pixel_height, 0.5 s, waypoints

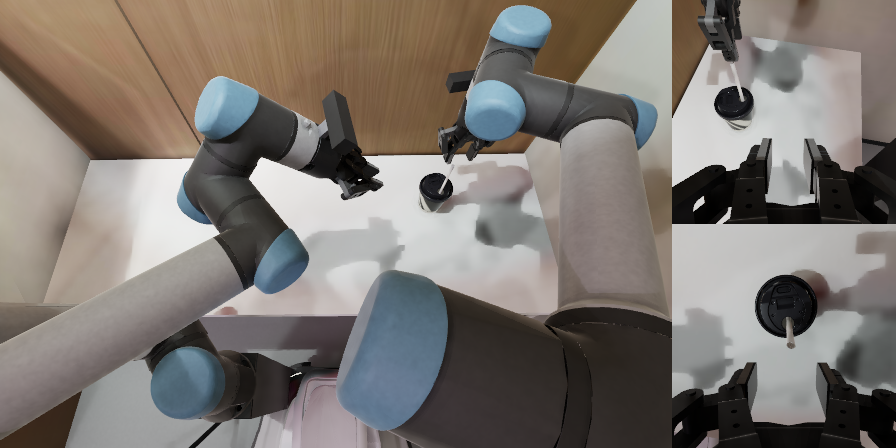R 260 599 467, 0 100 -1, 99 0 17, 42. L 52 502 346, 70 70 12, 17 0 -99, 24. Camera 869, -2 89 45, 100 2 0

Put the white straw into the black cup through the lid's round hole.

R466154297500500500501 L371177367500500500500
